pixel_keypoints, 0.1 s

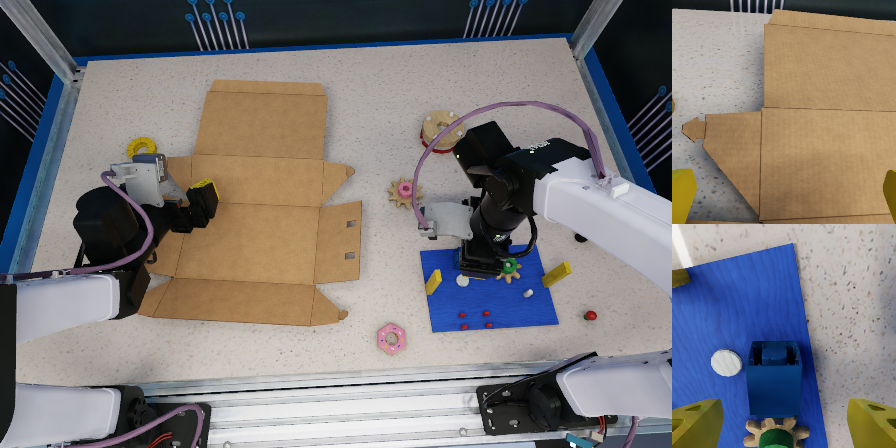R 222 38 680, 0 40 92, 14 -91 40, 61. L -269 -69 714, 19 -67 72, 98 6 -19, 93. Camera 696, -1 -42 -91

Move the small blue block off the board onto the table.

R661492499636572498636508497 L310511500
